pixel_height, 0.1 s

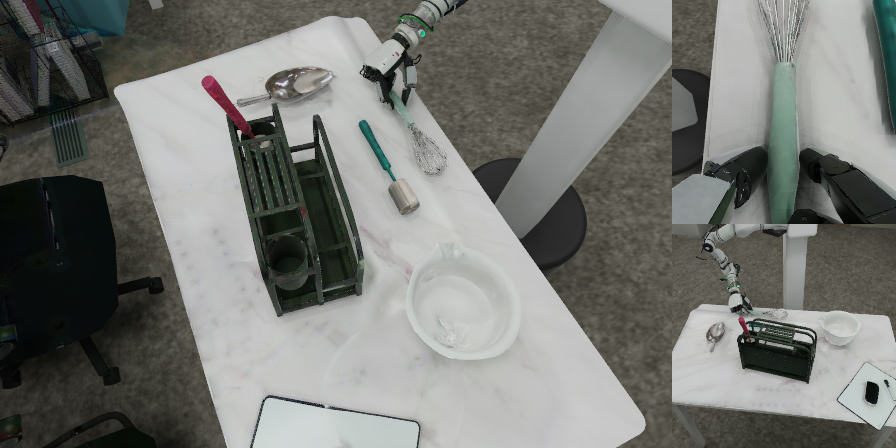R 158 926 813, 23 78 -59, -93 0 -36, 21, tips 20 64 164, 18 111 172, 2 86 100, -18 84 90, -36 85 87. Camera 941, 0 89 45, 100 0 0

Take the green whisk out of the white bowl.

R399105016499499499536t500499500i500501500
